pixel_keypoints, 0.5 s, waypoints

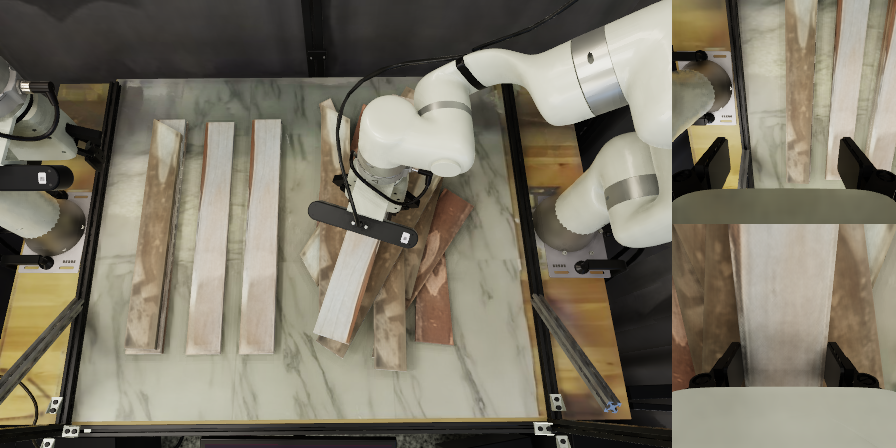R 70 -33 907, -1 35 94, -95 -29 11, 65. L -407 -93 734, 1 34 94, 100 -1 0, 88. Camera 954, -1 -34 -94

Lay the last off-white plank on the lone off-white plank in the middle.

R427440511450482517411477503 L188346500272409500200410500
